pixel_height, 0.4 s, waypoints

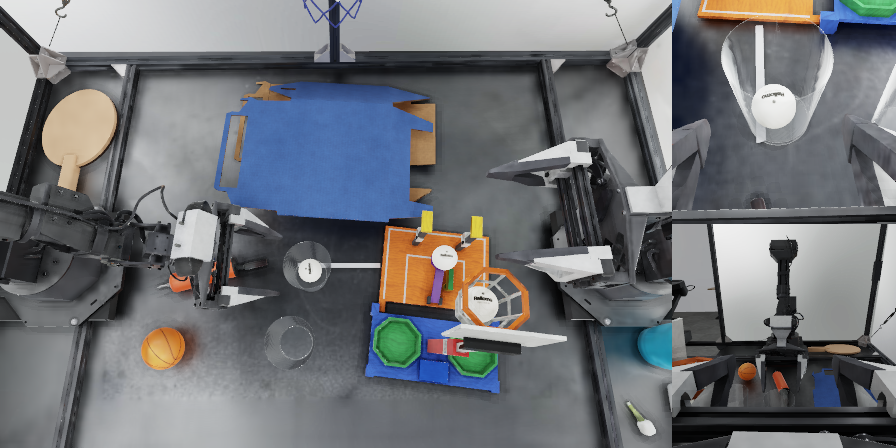R 170 386 127, -100 -1 0, 0 1 100, 81. L -102 599 116, 85 53 -3, -3 0 -100, 80. Camera 688, -1 96 29, 100 1 0

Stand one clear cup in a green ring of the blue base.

L307268069500500498500
